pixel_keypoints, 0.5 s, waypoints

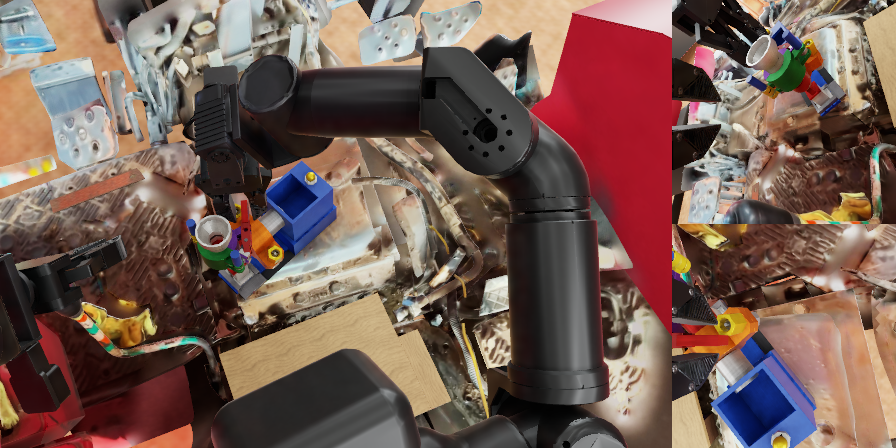R -144 -20 1008, 0 42 91, 99 -10 5, 26. L -300 33 861, 27 -27 92, -93 17 33, 21. Camera 1167, 0 -44 -90

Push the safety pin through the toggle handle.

R397407450394459460422456459 L215585500262540501289533499
